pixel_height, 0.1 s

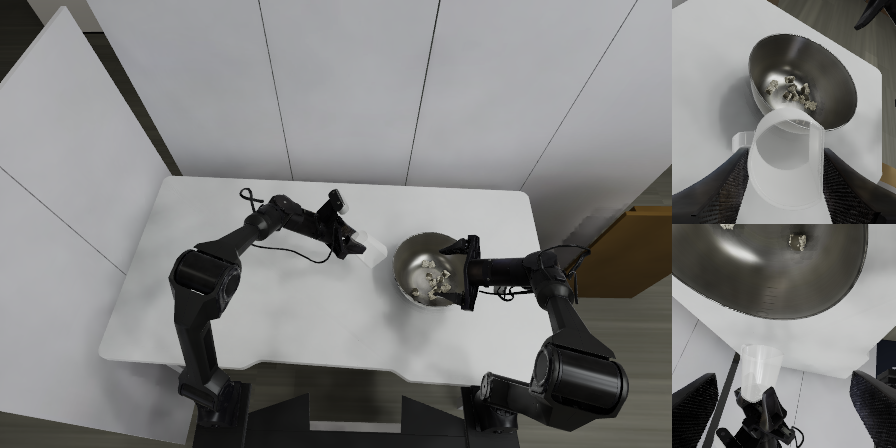R 222 843 392, -68 66 31, -20 24 -95, 94. L 30 856 484, 79 62 0, 26 -34 -90, 50. Camera 1044, -2 85 53, 100 3 0

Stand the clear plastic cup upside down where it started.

R448277198501497482495 L340241178499493514494
